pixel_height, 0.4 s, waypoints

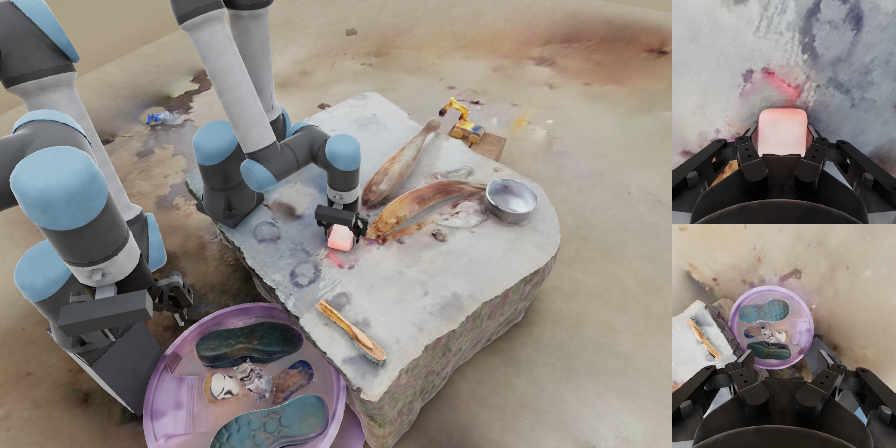R -278 565 319, -2 100 1, -96 -1 -26, 85. L 14 855 746, 0 100 0, -96 0 30, 63. Camera 876, 0 73 68, 100 0 0

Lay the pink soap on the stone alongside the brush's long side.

R148326311 L343227061499500500460
